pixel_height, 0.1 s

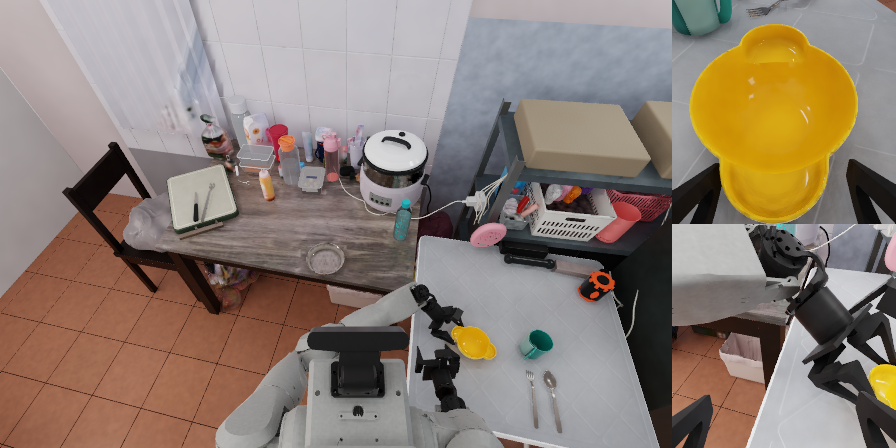R 285 1169 417, -5 31 95, 100 0 5, 89. L 409 1274 510, 68 52 -52, -61 -1 -79, 77. Camera 1324, -2 77 63, 100 3 0

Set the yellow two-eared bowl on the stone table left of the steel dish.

R432349155500500500500 L458334052500499499489
